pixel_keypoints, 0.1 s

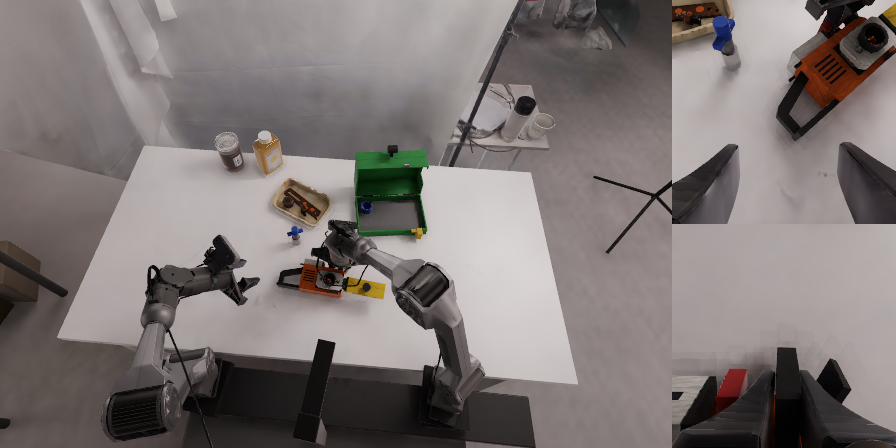R 16 113 1104, 2 36 93, 98 15 -8, 12. L -223 123 959, 56 -1 83, 61 68 -40, 55. Camera 1059, 1 -51 -86

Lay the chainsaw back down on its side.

R504540510501556509509557510 L373581500421591499404555502
